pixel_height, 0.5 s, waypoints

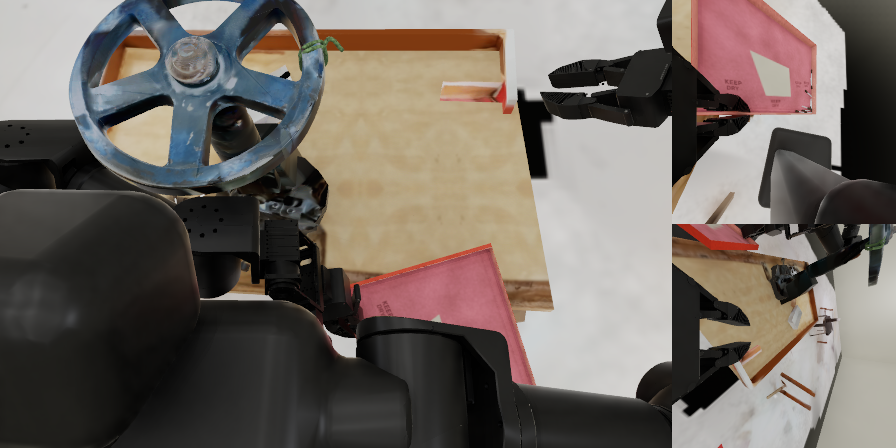R 259 643 435, -71 57 41, 49 0 87, 28. L -30 839 146, 33 92 -19, -94 30 -17, 3. Camera 854, -6 93 35, 100 7 0

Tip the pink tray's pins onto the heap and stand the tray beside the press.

R555090211500500500501 L391338017480487471497
